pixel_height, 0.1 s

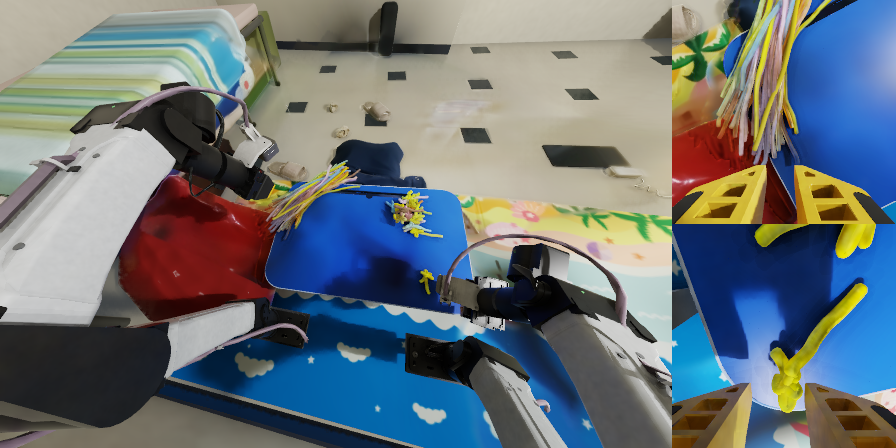R 280 529 42, -2 99 12, 31 -11 94, 29. L -203 352 288, 25 91 34, 82 0 -58, 15. Camera 562, -8 89 45, 100 8 0

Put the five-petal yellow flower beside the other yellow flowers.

R476288080505499496501 L265187211
